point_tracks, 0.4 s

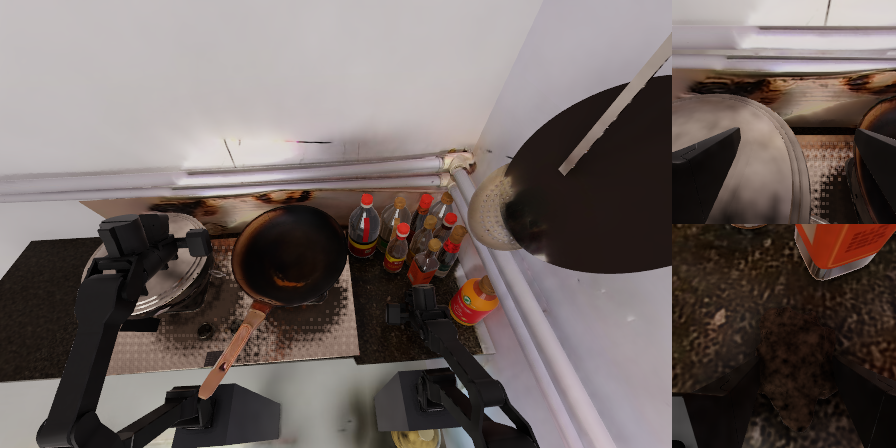R 249 283 869, 4 9 99, 100 3 -5, 49. L -385 21 663, -5 -38 92, 100 -6 3, 86. Camera 885, -2 -62 -79
0: (421.8, 319.7, 0.750)
1: (401.0, 309.5, 0.871)
2: (422.2, 310.5, 0.868)
10: (154.6, 256.0, 0.552)
11: (204.0, 231.2, 0.664)
12: (161.2, 233.6, 0.661)

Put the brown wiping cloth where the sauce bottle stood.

0: (417.1, 317.3, 0.740)
1: (396.9, 307.6, 0.860)
2: (416.9, 307.9, 0.858)
10: (154.6, 256.0, 0.552)
11: (204.0, 231.3, 0.664)
12: (161.2, 233.6, 0.661)
